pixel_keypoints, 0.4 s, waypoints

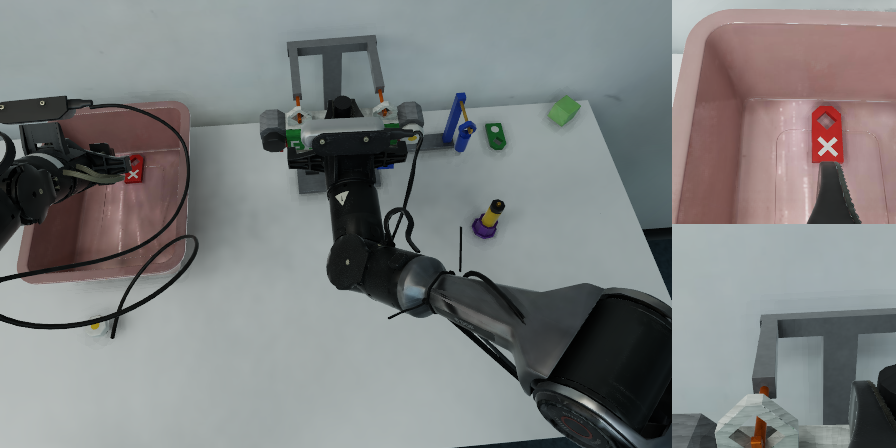R 9 -143 616, -8 -87 48, 100 -7 5, 22. L -340 -93 668, -8 -32 94, 99 -9 5, 40. Camera 703, 0 -45 -89

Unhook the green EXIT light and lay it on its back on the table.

R518465493502348497517347495 L217430500282399500235404500
